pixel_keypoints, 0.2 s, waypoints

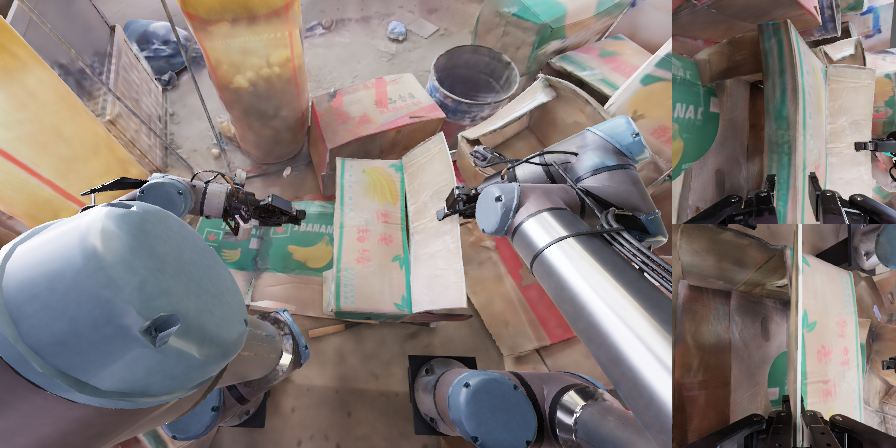R 246 -21 629, -56 32 76, -82 -29 -49, 5. L -93 -16 686, 91 18 37, 41 -36 -84, 32. Camera 945, -1 -42 -91

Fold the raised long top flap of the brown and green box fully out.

R658455500609488497604485502 L414479528467483486459506533
